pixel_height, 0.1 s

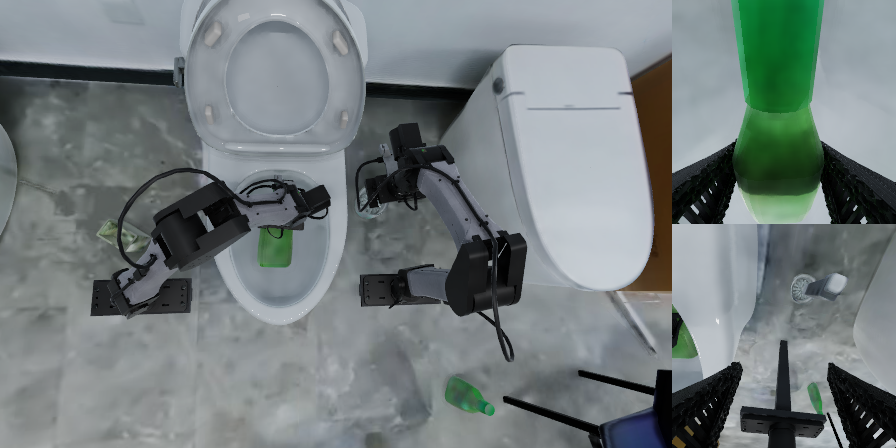R 267 849 237, 0 100 0, 98 0 20, 93. L -6 990 202, -15 98 14, 99 15 0, 74. Camera 1309, 15 97 19, 99 -16 0

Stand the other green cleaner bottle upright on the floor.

R388197459500500500501 L265210412505485504459
